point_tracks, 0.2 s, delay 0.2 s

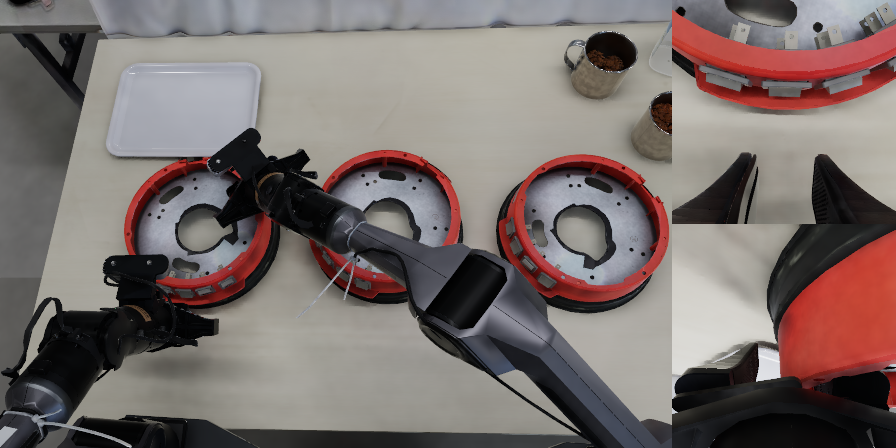R -136 -67 910, -38 -18 91, -76 62 -19, 42. L -224 132 801, 10 7 99, 99 1 -10, 29. Camera 853, -7 -38 -92
0: (271.5, 191.4, 0.801)
1: (265.6, 169.5, 0.916)
2: (234.5, 193.4, 0.904)
10: (136.1, 328.5, 0.682)
11: (191.9, 319.8, 0.798)
12: (157.7, 318.6, 0.803)

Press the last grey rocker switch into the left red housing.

0: (267.4, 172.6, 0.719)
1: (262.7, 148.5, 0.834)
2: (224.0, 177.7, 0.820)
10: (136.2, 328.2, 0.682)
11: (192.0, 319.7, 0.798)
12: (157.5, 318.6, 0.804)
